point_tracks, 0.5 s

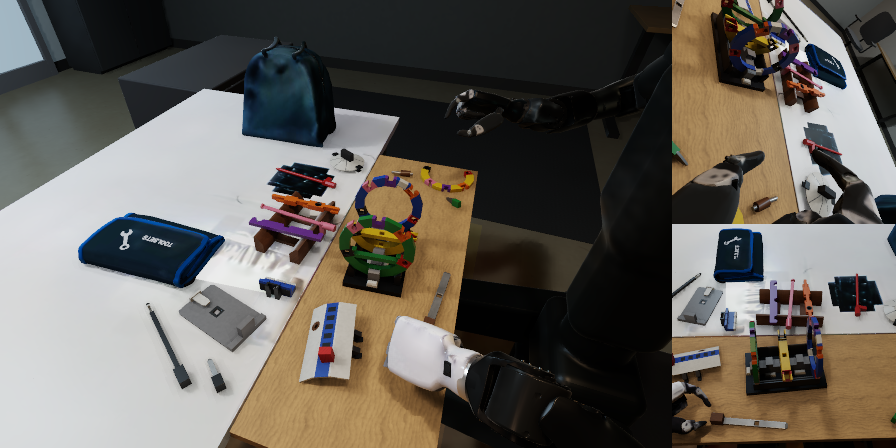R 269 -223 886, -79 62 -4, -61 -78 -11, 39, tips 9 88 177, 9 146 190, -6 89 119, -24 94 123, -44 99 121. L 145 170 638, 30 13 95, -91 -27 32, 31, tips -14 98 176, -12 153 180, 3 103 116, 23 104 115, 41 111 118. Camera 570, 0 -77 -63
0: (496.4, 92.5, 0.890)
1: (462.8, 135.4, 0.890)
2: (447.7, 114.2, 0.883)
3: (0.009, 0.088, 0.177)
4: (0.009, 0.146, 0.190)
5: (-0.006, 0.089, 0.119)
6: (-0.024, 0.094, 0.123)
7: (-0.044, 0.099, 0.121)
10: (418.4, 339.2, 0.525)
11: (410.3, 322.9, 0.647)
12: (441.4, 334.3, 0.630)
13: (-0.014, 0.098, 0.176)
14: (-0.012, 0.153, 0.180)
15: (0.003, 0.103, 0.116)
16: (0.023, 0.104, 0.115)
17: (0.041, 0.111, 0.118)

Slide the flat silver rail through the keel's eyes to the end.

0: (496.3, 92.5, 0.891)
1: (463.5, 136.4, 0.890)
2: (447.0, 113.2, 0.882)
10: (418.7, 337.7, 0.531)
11: (410.8, 321.7, 0.652)
12: (441.0, 332.6, 0.636)
